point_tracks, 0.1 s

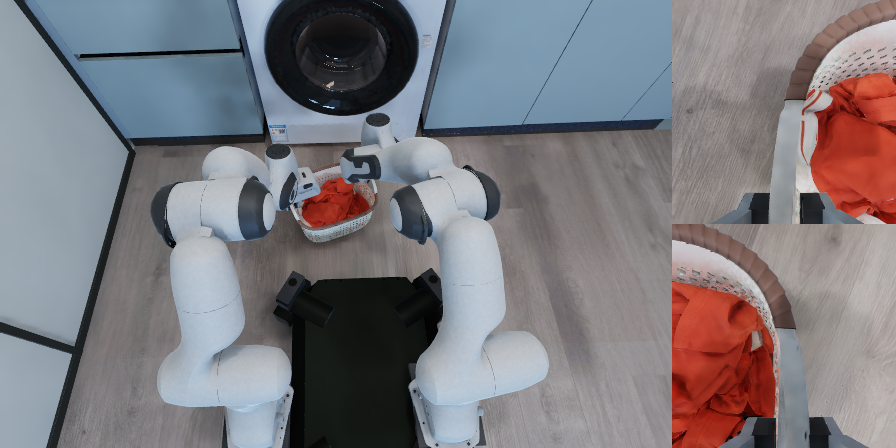R 119 -158 1367, 0 50 87, 92 -34 19, 14. L -147 -61 1321, 4 49 87, 93 -34 15, 15. Camera 1321, -2 -48 -88
0: (373.2, 156.1, 1.263)
1: (365.9, 180.0, 1.364)
2: (374.8, 176.9, 1.370)
10: (286.9, 185.2, 1.217)
11: (297.0, 204.1, 1.324)
12: (287.3, 207.6, 1.319)

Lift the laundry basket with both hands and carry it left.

0: (371.9, 158.4, 1.275)
1: (366.1, 181.0, 1.379)
2: (373.5, 178.4, 1.383)
10: (287.6, 187.2, 1.232)
11: (296.1, 205.8, 1.340)
12: (288.2, 208.6, 1.335)
